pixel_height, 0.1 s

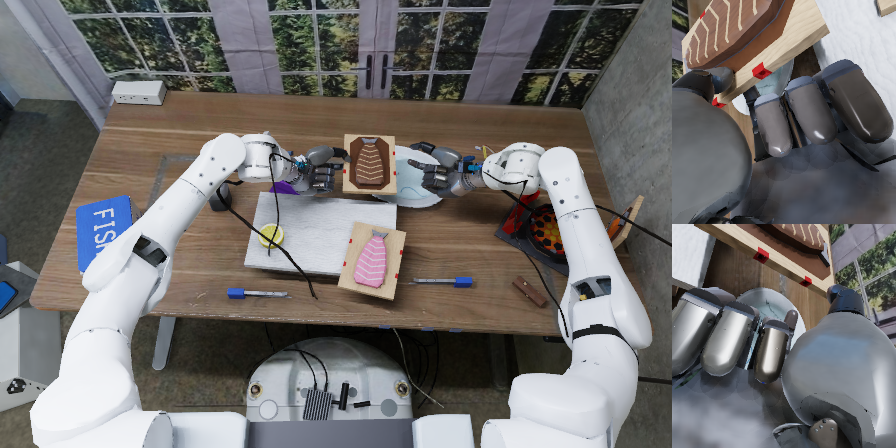R 193 812 661, -90 7 43, -4 -100 8, 39, tips -59 -135 237, -57 -185 237, -25 -143 134, -4 -144 128, 9 -151 122. L 42 826 653, 99 12 12, -12 99 -4, 8, tips -75 150 218, -74 165 219, -40 140 131, -21 144 128, -4 149 121. Camera 986, 1 86 50, 100 -1 0

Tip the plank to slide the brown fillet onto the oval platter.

R410155170498501502502i500500500 L349162159500500500492t500500500i500501500r500500500l500500500
